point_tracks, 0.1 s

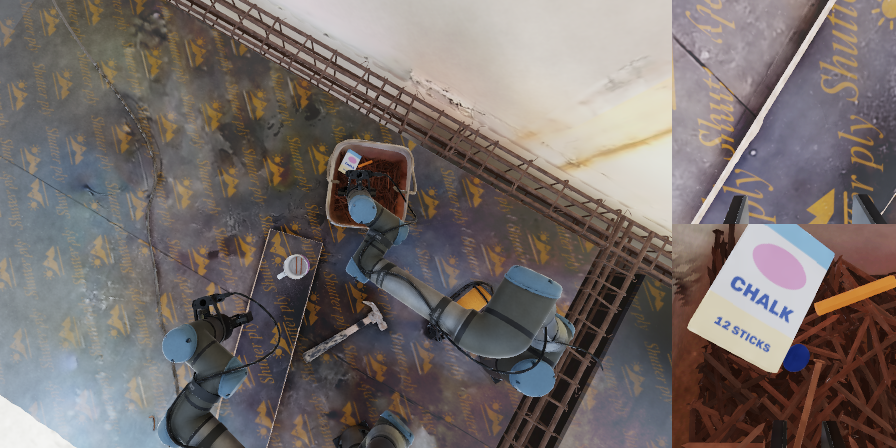R 73 -134 1237, 1 -33 94, 100 1 0, 22. L -300 292 1048, 15 7 99, 94 -31 -13, 60. Camera 1281, 0 -9 -100
0: (357.7, 195.5, 1.124)
1: (350.2, 187.3, 1.237)
2: (361.6, 187.5, 1.237)
10: (220.3, 327.3, 0.930)
11: (251.0, 314.7, 1.043)
12: (227.8, 321.9, 1.053)

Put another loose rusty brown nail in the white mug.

0: (357.6, 195.3, 1.127)
1: (350.0, 187.1, 1.241)
2: (361.5, 187.3, 1.241)
10: (220.3, 327.4, 0.930)
11: (251.1, 314.8, 1.043)
12: (227.8, 321.9, 1.053)
